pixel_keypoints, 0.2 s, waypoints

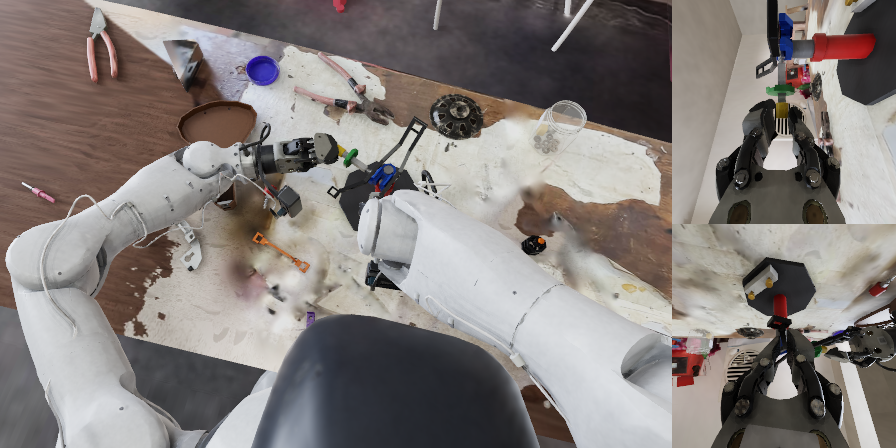R 85 -28 755, 1 -14 99, -99 -14 -1, 8. L -7 -143 808, 99 -12 2, 2 30 95, 16. Camera 868, 0 -32 -95

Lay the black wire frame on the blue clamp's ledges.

R554490501551479501540477501 L439406499499398489499391508
